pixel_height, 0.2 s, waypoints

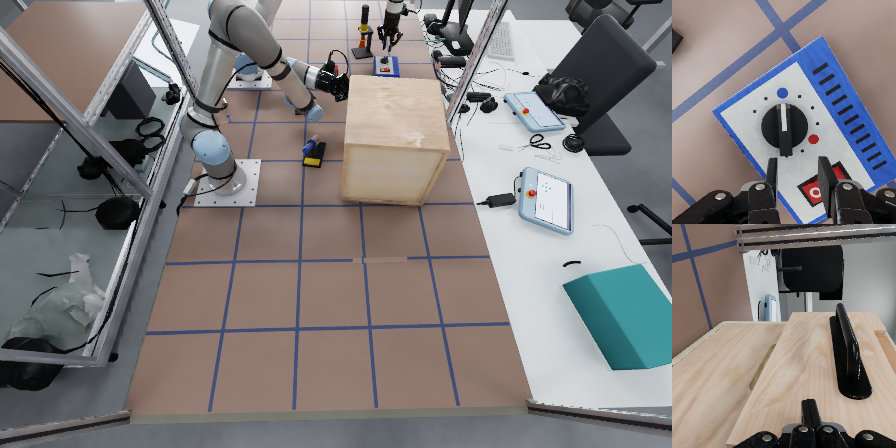R 98 777 1043, 93 17 -32, 16 -99 -5, 0. L 281 854 1520, 0 100 -1, 82 0 -58, 31. Camera 996, 1 88 48, 100 -2 0

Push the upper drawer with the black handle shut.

R356097220500500500500 L385054100500494500501
